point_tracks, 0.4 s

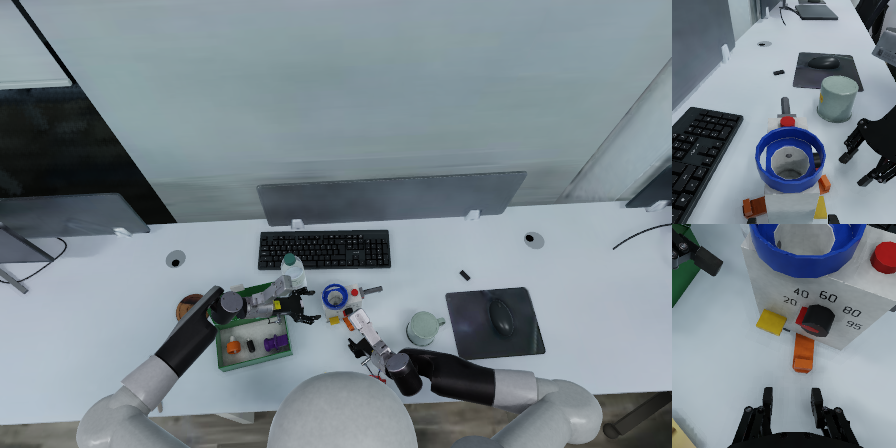R 65 333 1191, -38 -9 92, 80 -53 28, 37. L -68 235 1181, 83 8 55, 25 83 -49, 68. Camera 1252, -2 -50 -87
0: (377.6, 353.8, 1.080)
1: (350.5, 344.1, 1.183)
2: (365.8, 332.2, 1.199)
10: (274.6, 306.6, 1.116)
11: (316.0, 319.6, 1.159)
12: (309.4, 291.2, 1.203)

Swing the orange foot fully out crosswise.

0: (378.6, 352.0, 1.087)
1: (352.8, 340.7, 1.192)
2: (368.7, 330.4, 1.206)
10: (274.8, 306.6, 1.116)
11: (316.2, 319.8, 1.160)
12: (309.5, 291.0, 1.204)
